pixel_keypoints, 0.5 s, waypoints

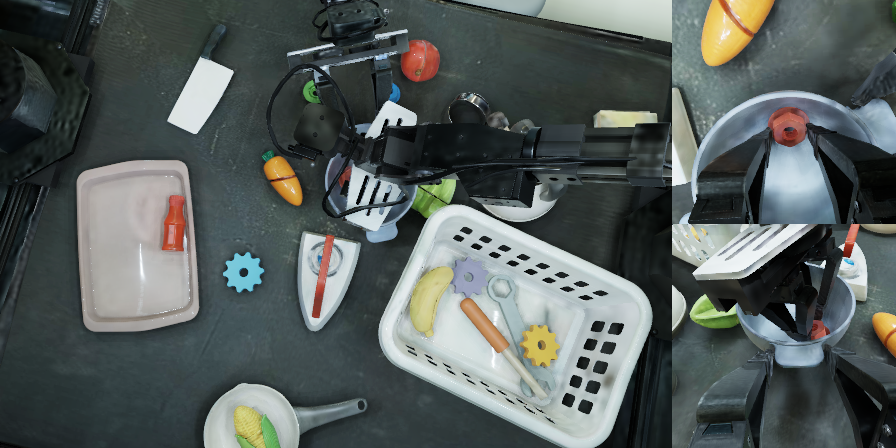R 32 -126 730, 19 96 22, -98 21 -4, 39. L 25 -61 750, -33 2 94, 34 -93 14, 26. Camera 753, 1 -16 -99

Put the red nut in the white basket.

R507213500544350500504361500 L592406356549403379538451379
